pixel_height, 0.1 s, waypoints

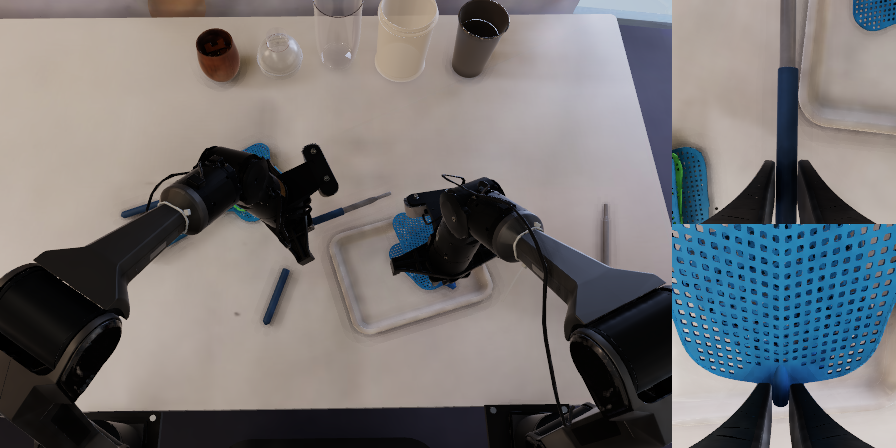R 162 809 242, -1 100 -10, 98 2 17, 9. L -47 773 314, 31 94 11, 39 -2 -92, 13. Camera 858, 0 93 38, 100 0 0

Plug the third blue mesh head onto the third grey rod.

R446241069498569508491 L303223086501501499487
